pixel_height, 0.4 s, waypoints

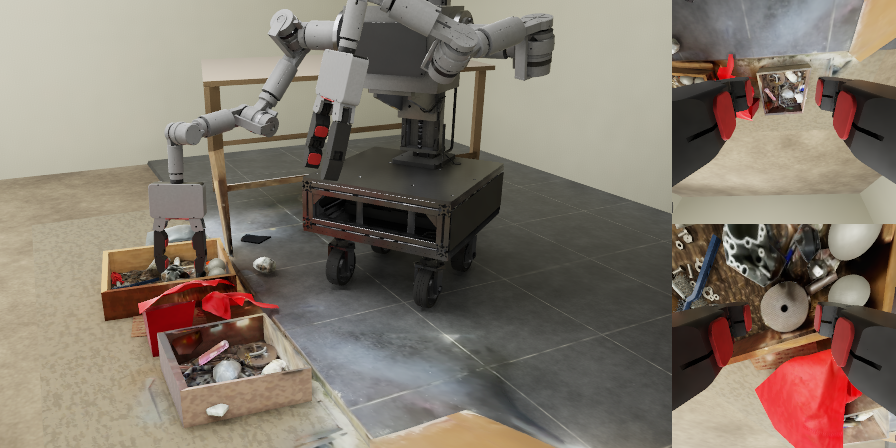R -517 848 1904, 0 99 -11, 100 0 -2, 106. L -39 404 1517, -22 97 -10, 34 -2 -94, 106. Base. Camera 949, 0 34 94, 100 0 0

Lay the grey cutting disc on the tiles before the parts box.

R184282050501500500500 B500500500
